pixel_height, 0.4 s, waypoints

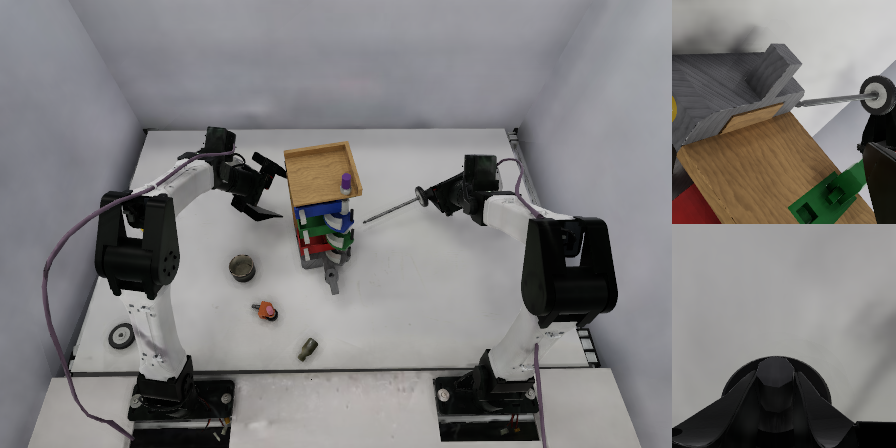R 249 775 573, -11 69 71, 40 69 -61, 17. L -119 759 546, 61 73 30, 41 -62 67, 92. Camera 852, 1 85 53, 100 -1 0

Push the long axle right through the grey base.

R428202045496515514483 L285195097502501499501
